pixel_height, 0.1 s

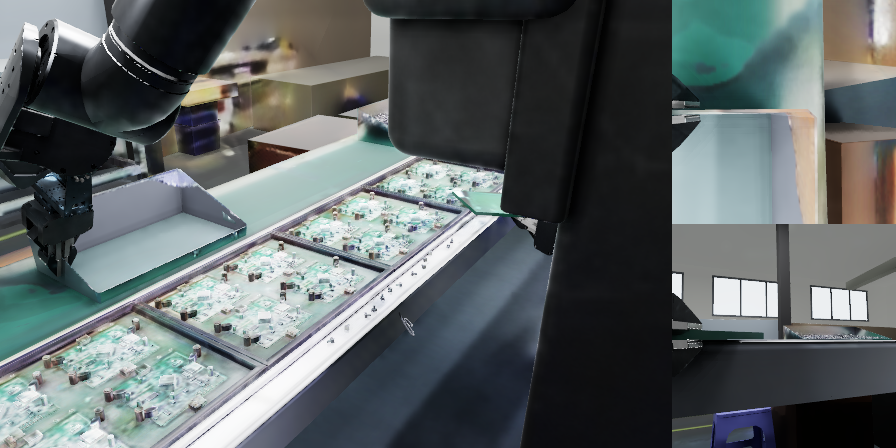R 380 443 1081, -48 -6 87, -5 100 4, 7. L -441 412 788, -30 93 23, 59 -1 80, 5. Camera 450, 0 40 92, 100 0 0

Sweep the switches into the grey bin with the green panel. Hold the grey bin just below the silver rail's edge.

R518212007500500500493 L057264037500500500495
